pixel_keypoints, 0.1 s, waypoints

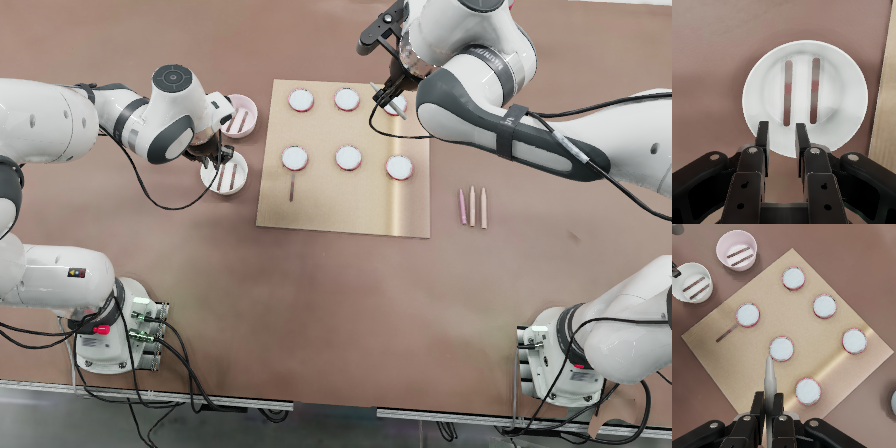R 99 -245 951, -22 12 97, 67 -70 24, 9. L -305 -146 1213, -4 33 94, 99 11 0, 21. Camera 1206, 1 -32 -95

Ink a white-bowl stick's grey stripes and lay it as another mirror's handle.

R574270500548314501555305499 L367376510388412509369409510
